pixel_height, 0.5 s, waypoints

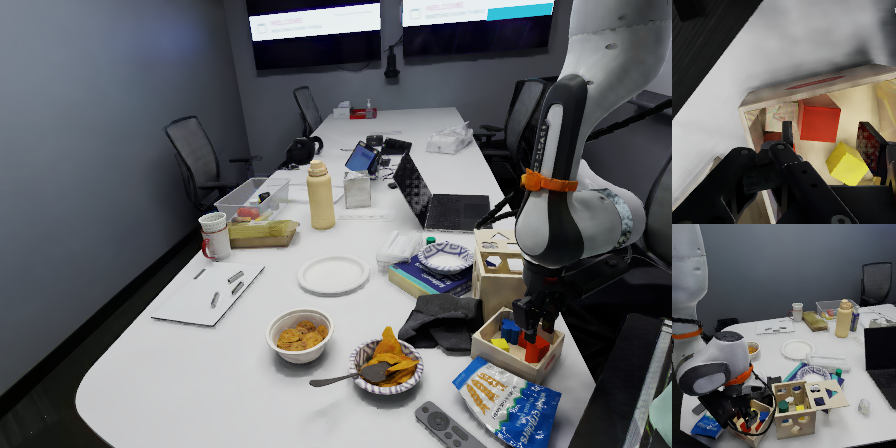R 356 542 591, 2 100 -7, -88 -1 -47, 50. Camera 626, -4 42 91, 100 8 0

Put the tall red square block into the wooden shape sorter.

R538338069500499500501
